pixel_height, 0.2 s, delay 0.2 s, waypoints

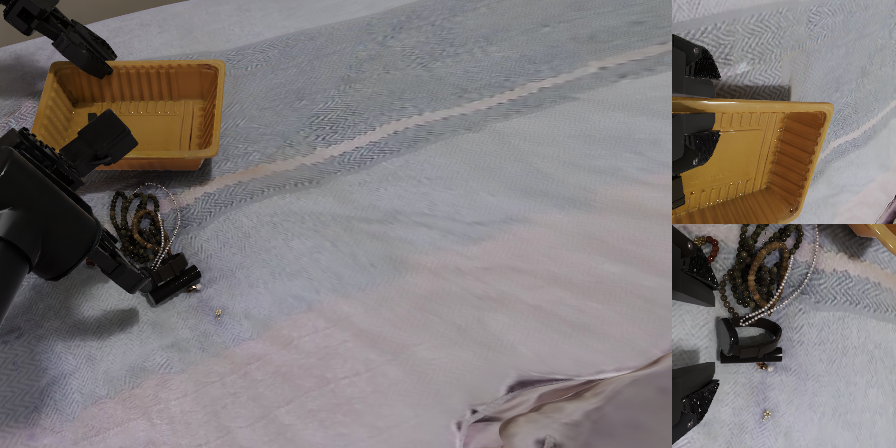R -272 747 593, 29 92 25, 65 0 -76, 52. L -373 708 978, 71 69 -14, 5 -26 -96, 14. Camera 818, 0 75 67, 100 0 0

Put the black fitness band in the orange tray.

R140277043499498500501 L106066109500500500489
